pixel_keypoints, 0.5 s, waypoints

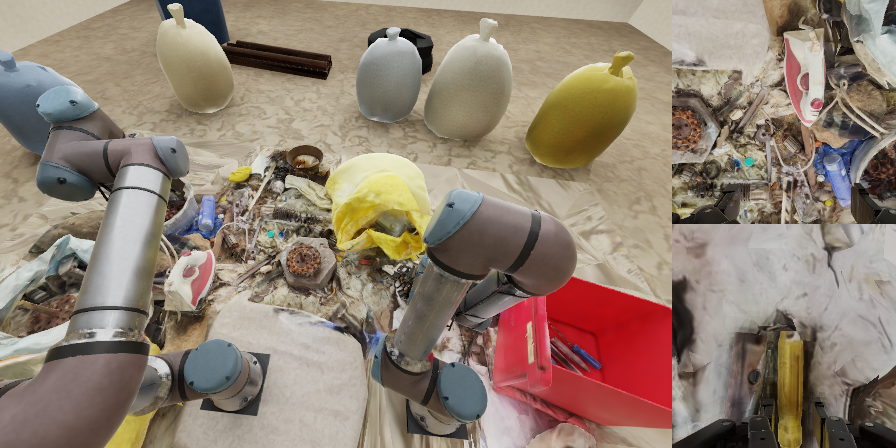R 290 289 1090, -5 57 82, -95 23 -21, 33. L -466 -82 758, 2 40 91, -99 -13 8, 88. Camera 1051, 2 -62 -78

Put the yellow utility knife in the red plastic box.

R580592506575609502570611509 L303417500
